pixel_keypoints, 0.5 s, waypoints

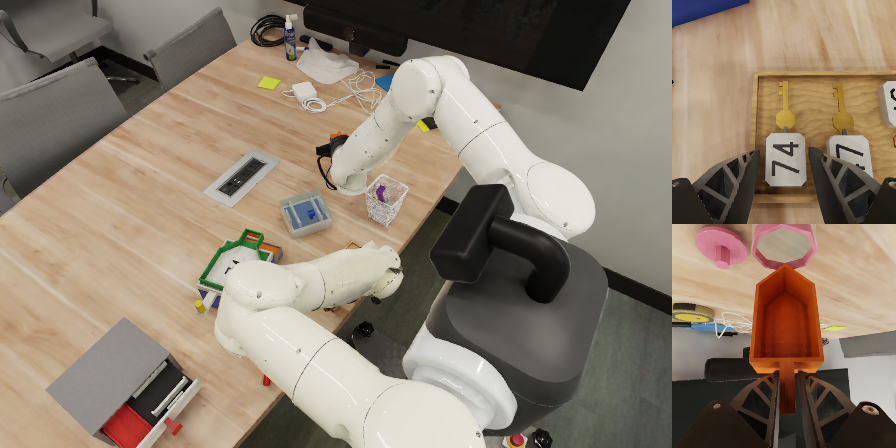R 11 -253 1214, -11 -48 87, -99 8 -8, 10. L -7 181 1052, -34 34 88, 65 -59 48, 37. Camera 956, 1 -63 -78

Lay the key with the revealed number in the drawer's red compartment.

R509391500507370500501371500 L515591501500603492495610509
